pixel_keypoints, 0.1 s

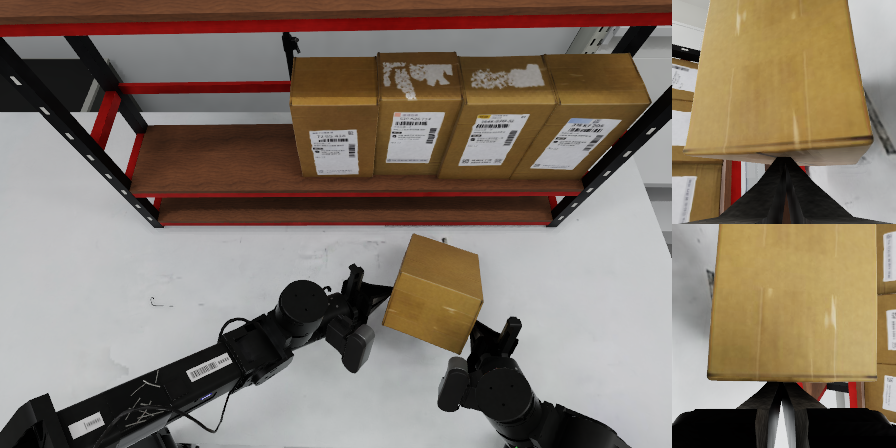R 222 160 636, -8 -53 85, 14 -85 -51, 0. L 83 112 662, 85 -23 47, -14 76 63, 0. Camera 795, -3 -45 -89

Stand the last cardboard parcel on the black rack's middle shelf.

R671721494625628483630614482 L499624486567603462571592459
